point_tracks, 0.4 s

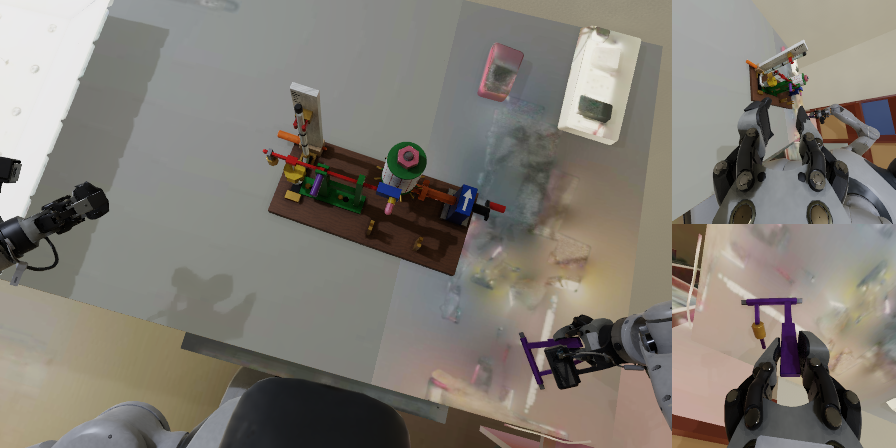R 454 234 893, -24 28 93, -29 -93 20, 22. L -395 -43 754, 80 -48 35, 44 7 -90, 32. Camera 1031, 0 -21 -98
0: (615.3, 340.2, 0.782)
1: (569.8, 353.0, 0.889)
2: (561.4, 332.2, 0.897)
10: (23.7, 233.4, 0.712)
11: (98.3, 198.4, 0.731)
12: (99.3, 197.7, 0.777)

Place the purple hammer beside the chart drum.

0: (618.9, 340.6, 0.769)
1: (570.0, 348.1, 0.879)
2: (565.9, 337.9, 0.883)
10: (23.7, 233.5, 0.712)
11: (98.3, 198.4, 0.731)
12: (99.3, 197.7, 0.777)
